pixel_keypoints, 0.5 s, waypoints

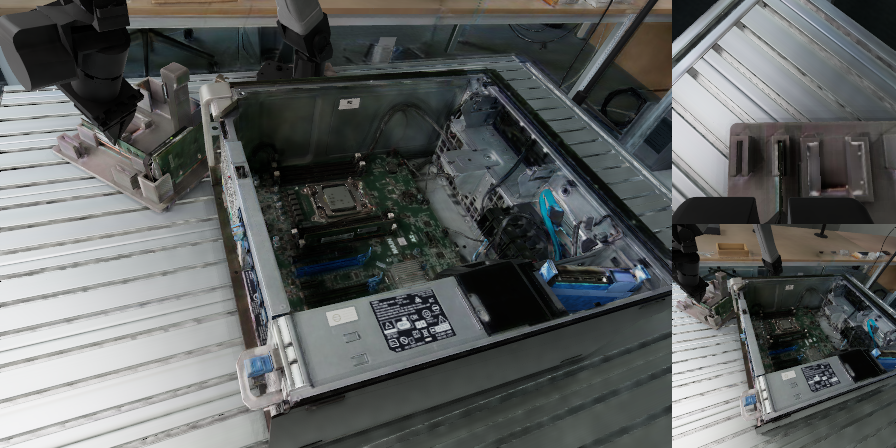R -339 -130 643, -53 30 79, 50 -65 58, 0. Camera 497, 15 -63 -76

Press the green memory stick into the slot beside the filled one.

R281255427265337437277326438
